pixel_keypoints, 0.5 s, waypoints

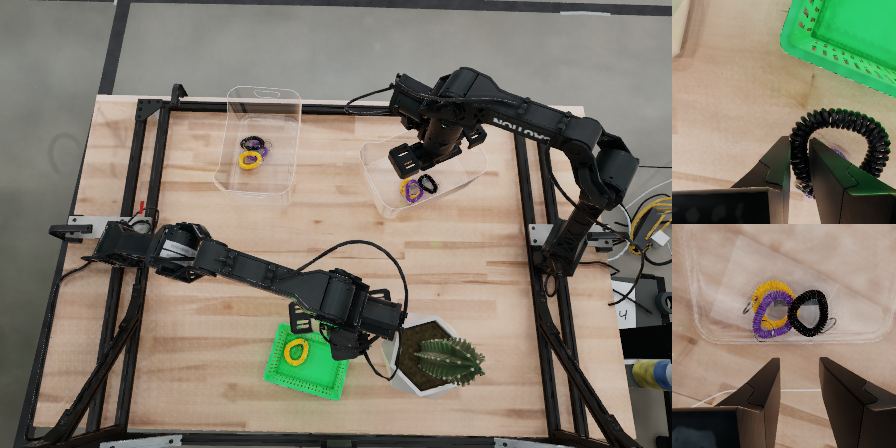R 196 -125 917, 1 31 95, 90 -42 13, 20. L 15 182 878, 8 31 95, -99 14 4, 9. Camera 981, 1 -29 -96

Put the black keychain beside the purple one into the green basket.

R605367500586415501601406500 L481715493480715494491716494
